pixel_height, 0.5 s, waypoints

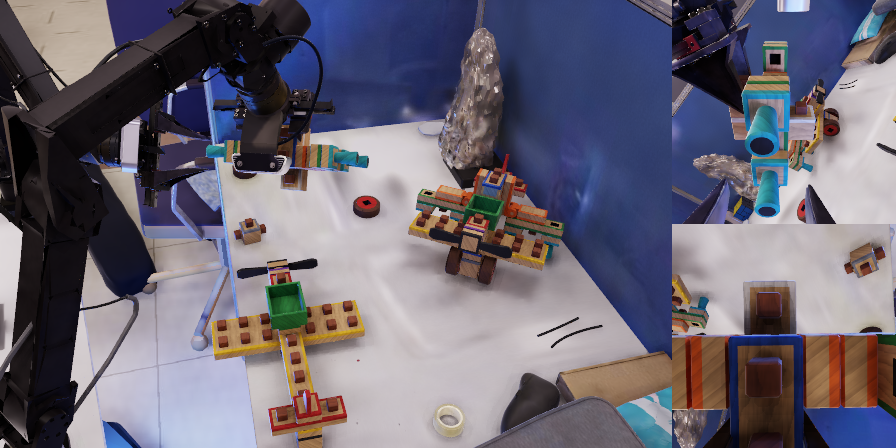R -67 467 788, 22 85 47, -96 11 26, 31. L -199 506 797, 99 -4 -16, -7 80 -60, 44. Camera 740, 0 63 78, 100 0 0

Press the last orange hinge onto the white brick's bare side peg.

R289150259488495502469 L202152235500499500501
